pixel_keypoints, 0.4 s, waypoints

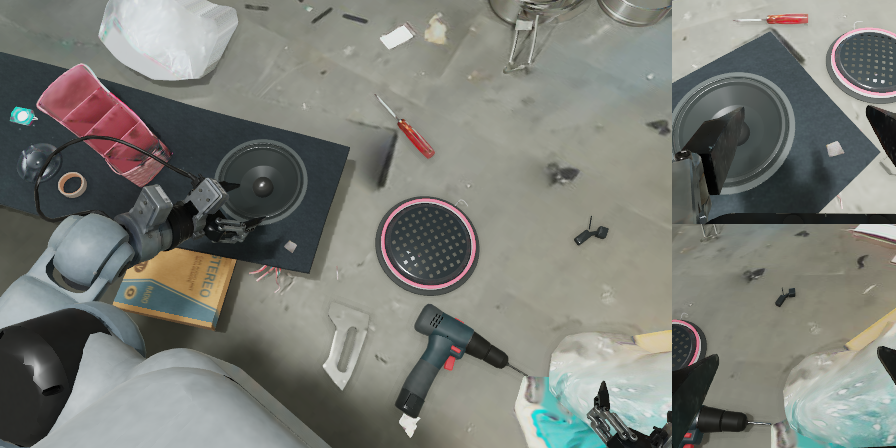R 458 263 782, 35 -51 79, 90 41 -13, 101. L -154 -39 913, 59 -25 77, 63 74 -24, 78. Camera 1039, 0 -33 -94

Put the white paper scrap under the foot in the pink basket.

L412519570452525592431500578
